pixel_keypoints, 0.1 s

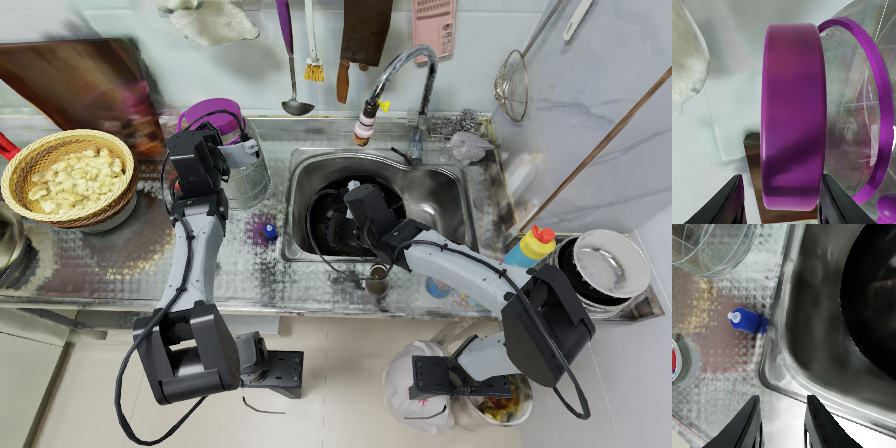R -12 9 806, -57 -7 82, 82 9 57, 23. L -270 -194 744, -18 -73 66, 5 66 75, 37. Camera 845, -1 -49 -87

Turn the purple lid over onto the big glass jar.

R527513500486505498503507502 L372425505379385500371356506
